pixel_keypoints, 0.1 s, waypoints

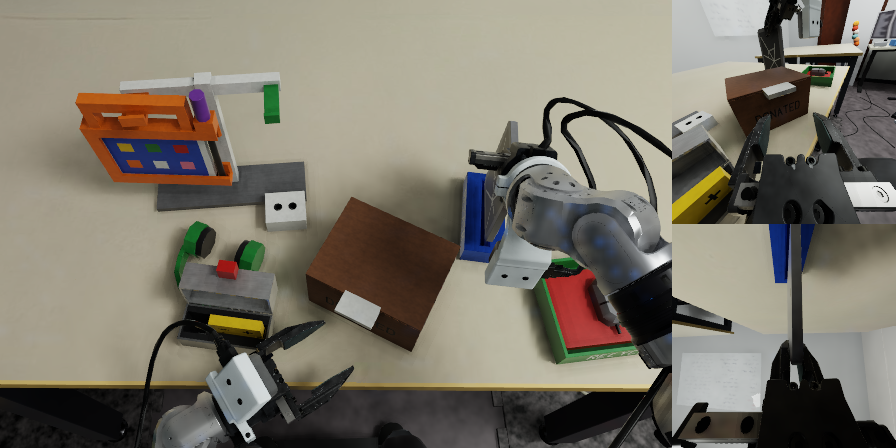R 189 -70 617, 9 -34 93, -99 -11 6, 8. L -7 136 622, 85 -47 25, 53 76 -38, 55. Camera 677, 0 -46 -89

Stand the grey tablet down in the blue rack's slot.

R698457522684406516666402516 L399783502516740498478648503
